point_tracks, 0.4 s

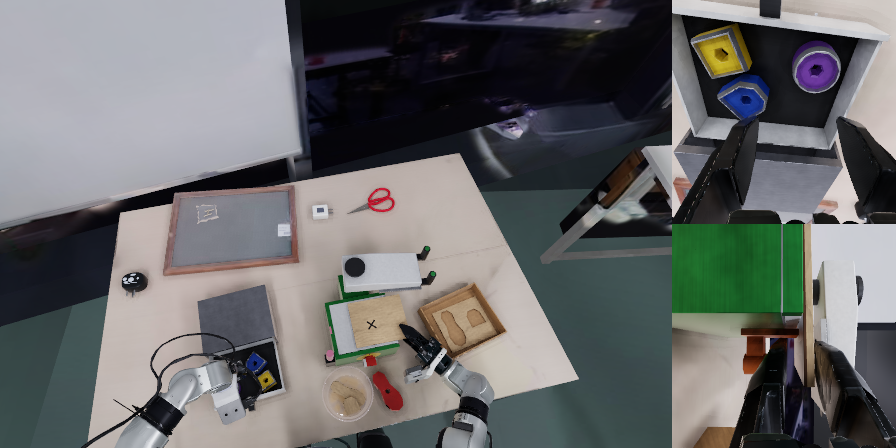R 165 260 982, -72 -60 34, 0 -50 -87, 20. L -241 352 910, -5 38 92, -92 34 -19, 52. Camera 1067, 1 -50 -87
0: (442.4, 364.5, 0.942)
1: (401.7, 331.5, 1.000)
2: (404.1, 327.2, 0.965)
10: (219.4, 376.7, 0.799)
11: (215.4, 384.4, 0.903)
12: (245.8, 371.4, 0.917)

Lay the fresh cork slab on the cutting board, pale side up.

0: (458.2, 375.5, 0.913)
1: (415.6, 344.7, 0.998)
2: (418.2, 334.5, 0.939)
10: (219.0, 376.3, 0.811)
11: (214.8, 392.2, 0.906)
12: (241.9, 371.1, 0.930)
